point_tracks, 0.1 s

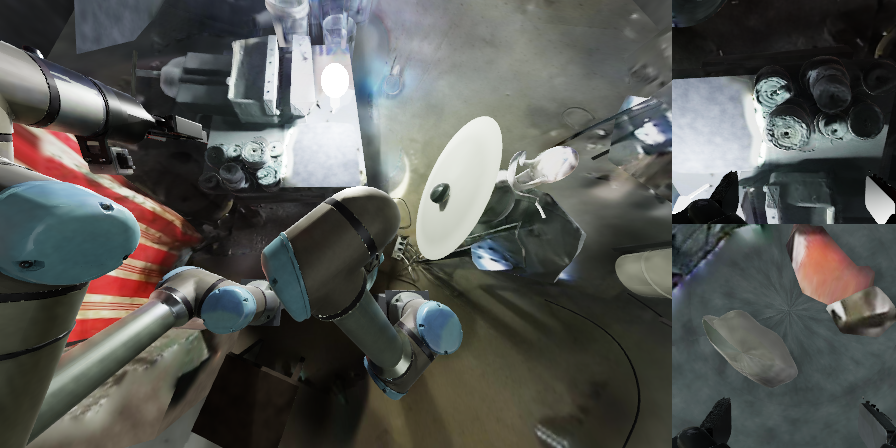R -63 178 913, -4 16 99, -53 83 -16, 87. L -333 -192 414, 2 -21 98, -100 -5 1, 88. Camera 1216, 0 -30 -95
0: (322.2, 261.5, 0.795)
1: (328.9, 251.2, 0.922)
2: (317.1, 270.3, 0.905)
10: (123.1, 118.5, 0.297)
11: (160.6, 135.9, 0.415)
12: (208.9, 137.9, 0.413)

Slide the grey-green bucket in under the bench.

0: (322.2, 261.6, 0.802)
1: (328.8, 251.3, 0.929)
2: (317.3, 270.5, 0.911)
10: (118.9, 114.1, 0.290)
11: (157.5, 133.7, 0.408)
12: (206.7, 134.3, 0.407)
